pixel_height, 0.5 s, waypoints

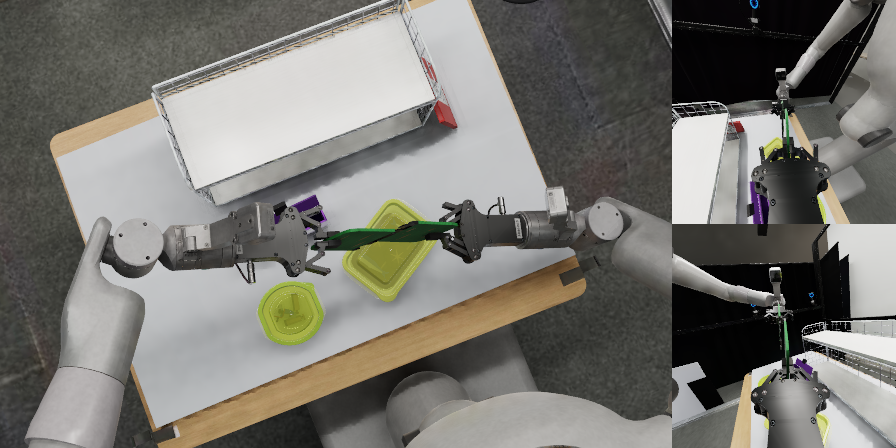R 143 1141 78, -96 -27 -5, -9 15 98, 4. L -4 1063 62, 94 34 7, 13 -15 -98, 4. Camera 1378, 0 100 8, 100 0 0

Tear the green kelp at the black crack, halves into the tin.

R471213220496526463496 L318235278498490542496
